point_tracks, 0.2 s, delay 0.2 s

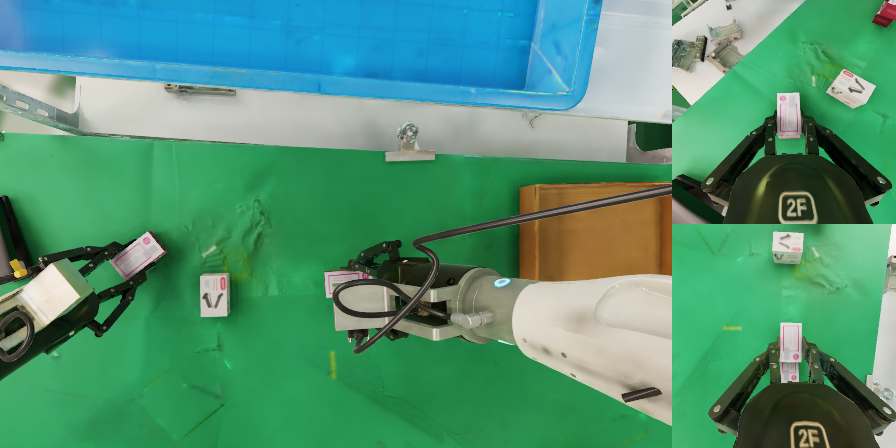R 21 82 629, -50 2 87, -7 -100 -2, 35. L -281 48 638, 43 -41 80, 62 78 6, 36. Camera 679, 9 1 -100
0: (404.8, 292.5, 0.525)
1: (352.1, 302.4, 0.629)
2: (349.3, 263.4, 0.628)
10: (59.8, 304.4, 0.542)
11: (150.7, 272.8, 0.640)
12: (125.2, 242.4, 0.636)

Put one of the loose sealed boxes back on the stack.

0: (436.0, 290.4, 0.522)
1: (377.4, 297.4, 0.626)
2: (375.3, 264.7, 0.626)
10: (58.0, 304.9, 0.538)
11: (147.3, 270.2, 0.636)
12: (126.2, 245.2, 0.633)
